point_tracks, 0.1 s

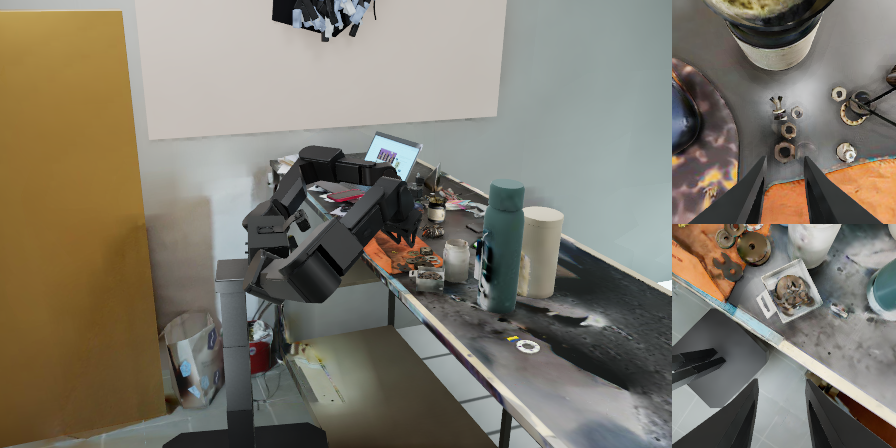R 176 45 1603, 26 73 63, 79 21 -58, 36. L 247 -36 2202, 43 82 37, 14 34 -93, 29. Base. Camera 756, 0 -94 -34
0: (395.6, 206.2, 1.528)
1: (395.8, 239.0, 1.620)
2: (414.7, 244.1, 1.587)
10: (392.8, 184.7, 2.158)
11: (408.3, 216.0, 2.179)
12: (404.9, 211.5, 2.224)
base: (0.000, 0.000, 0.000)

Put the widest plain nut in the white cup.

0: (395.6, 206.2, 1.528)
1: (395.8, 239.0, 1.620)
2: (414.6, 244.1, 1.587)
10: (393.0, 184.6, 2.158)
11: (408.7, 215.8, 2.179)
12: (405.3, 211.3, 2.224)
base: (0.000, 0.000, 0.001)
